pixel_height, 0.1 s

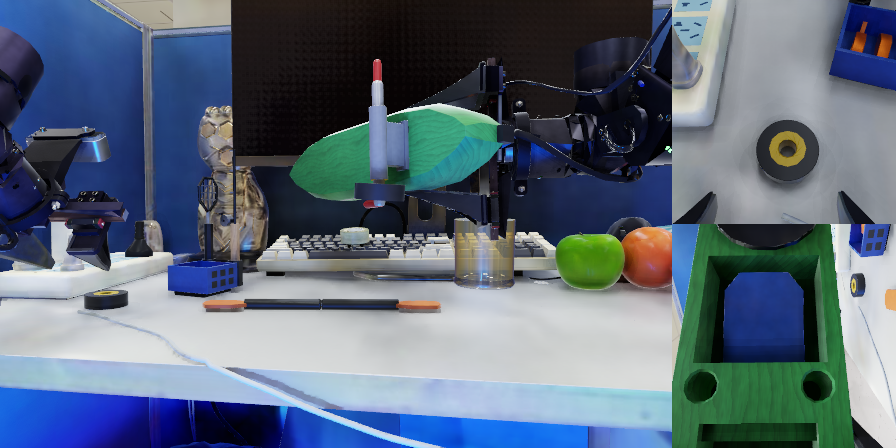R 77 -49 496, -98 2 19, 0 100 -9, 76. L -260 56 508, 9 62 78, 99 -1 -11, 59. Camera 111, 0 4 100, 100 0 0

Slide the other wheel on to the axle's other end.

R416134177508499500459 L075260055500500500501
